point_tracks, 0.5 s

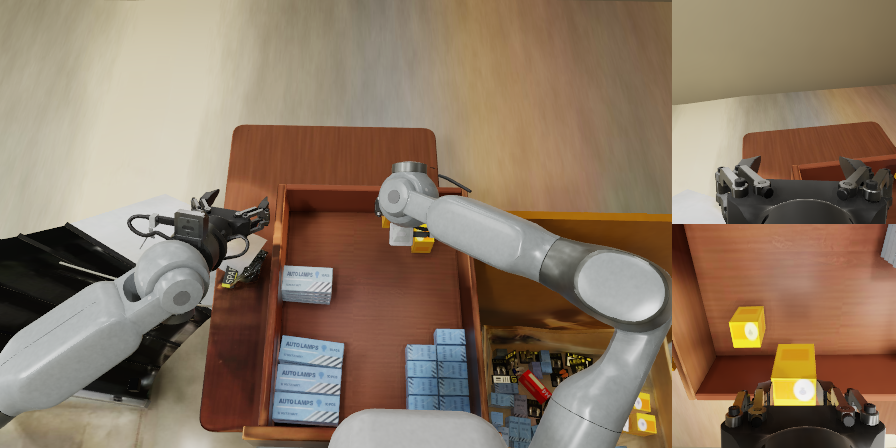R 131 -32 1214, 5 3 100, -100 -2 5, 47. L -167 -51 987, 16 -46 87, 98 15 -10, 89. Camera 1249, 0 -45 -89
0: (399.1, 205.9, 1.095)
1: (411.4, 209.7, 1.213)
2: (380.4, 209.2, 1.216)
10: (218.7, 226.9, 0.882)
11: (272.0, 200.1, 0.982)
12: (212.5, 191.0, 0.993)

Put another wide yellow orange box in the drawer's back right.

0: (398.1, 209.8, 1.111)
1: (409.0, 213.1, 1.229)
2: (381.0, 212.7, 1.233)
